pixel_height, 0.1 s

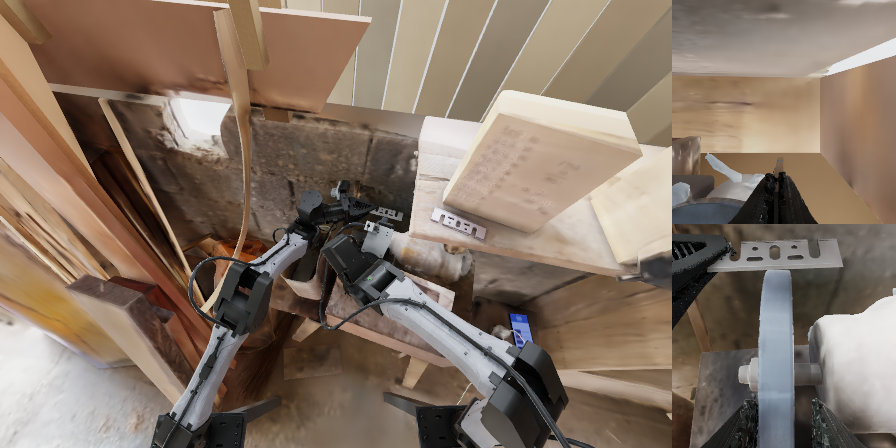R 113 622 295, 34 58 74, 92 -5 -39, 26. L 113 647 431, 98 -5 17, -5 -100 1, 4. Camera 785, 1 87 50, 100 -1 0

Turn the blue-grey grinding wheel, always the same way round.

R376239177500501499514 L372207136499499500496
